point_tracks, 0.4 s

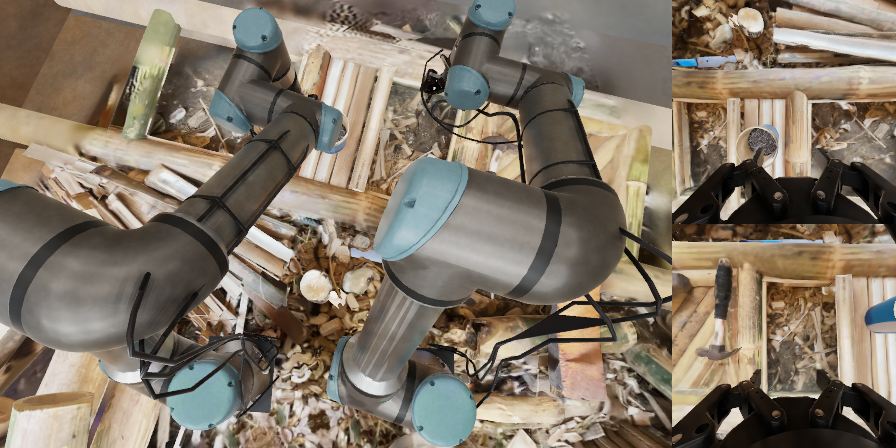R 281 -308 917, 3 19 98, -96 -25 8, 87. L -102 -270 888, 9 15 98, -96 -24 13, 84. Camera 1068, -2 -23 -97
0: (460.2, 75.5, 0.799)
1: (466.6, 108.4, 0.912)
2: (425.2, 99.0, 0.921)
10: (283.5, 90.1, 0.770)
11: (275.3, 110.9, 0.895)
12: (315.0, 119.4, 0.881)

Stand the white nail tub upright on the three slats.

0: (460.2, 75.5, 0.799)
1: (466.7, 108.4, 0.912)
2: (425.1, 99.0, 0.921)
10: (278.9, 89.5, 0.762)
11: (270.6, 110.4, 0.887)
12: (312.0, 119.3, 0.873)
